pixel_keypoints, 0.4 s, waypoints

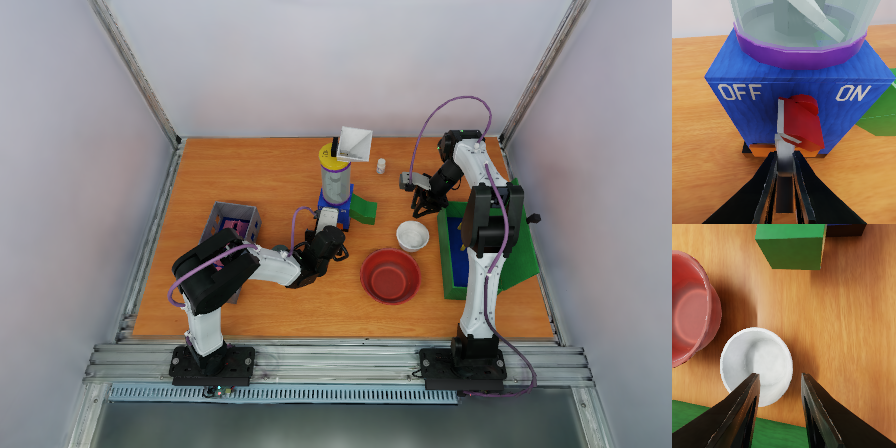R 225 -40 1026, -46 62 64, 2 -71 70, 30. L -18 6 1030, 16 -51 84, 98 14 -11, 12. Camera 966, -1 -51 -86

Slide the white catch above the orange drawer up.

R607435500581486503578472497 L485537490497501492489500491
